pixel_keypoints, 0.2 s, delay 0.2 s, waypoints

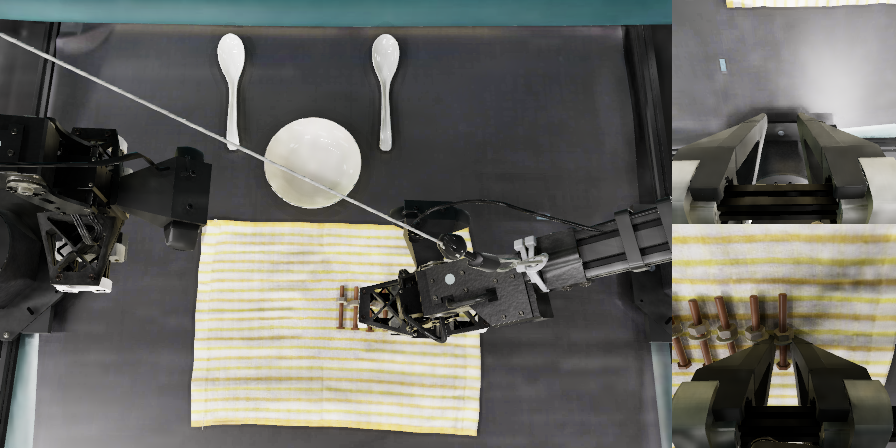R 103 123 776, 1 27 96, 100 4 -2, 9. L -238 11 644, -6 29 96, -1 96 -29, 22. Camera 797, -1 -27 -96

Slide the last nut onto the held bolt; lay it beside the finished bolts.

R596614450572635457592636458 L245461501280546499286485501
